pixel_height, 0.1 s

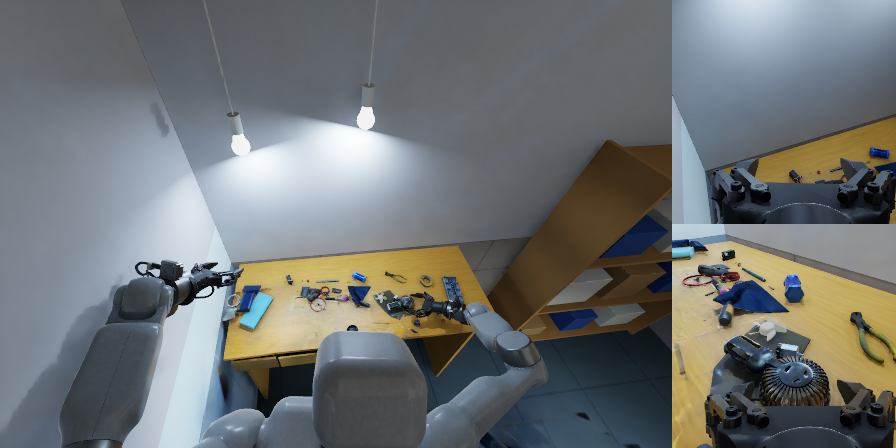R 354 1192 665, -75 50 44, 51 0 86, 88. L -315 694 503, 24 59 77, 96 -3 -27, 89. Camera 1212, 1 71 70, 100 -1 0

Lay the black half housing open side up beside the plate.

R407303012500500500499
